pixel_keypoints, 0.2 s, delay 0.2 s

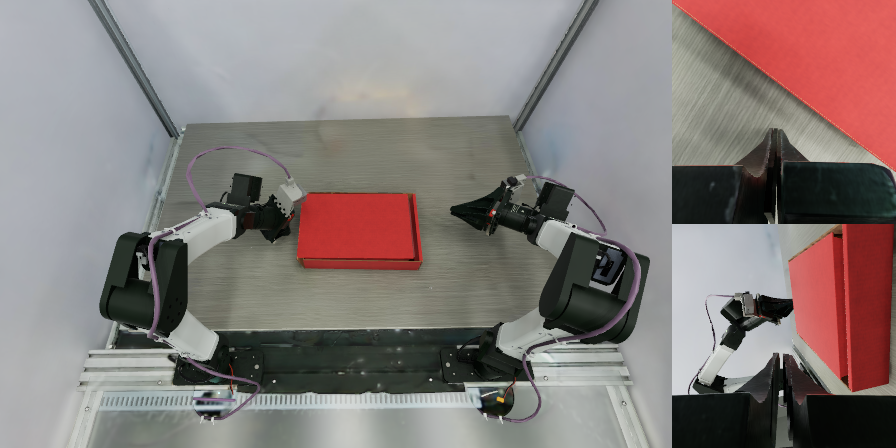R 295 -34 826, -79 -38 48, 18 61 77, 1. L -130 15 927, 58 4 81, 57 69 -45, 0. Camera 853, -2 -50 -87

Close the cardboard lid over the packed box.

R674507500623475503622481496 L429502488465507490460500489
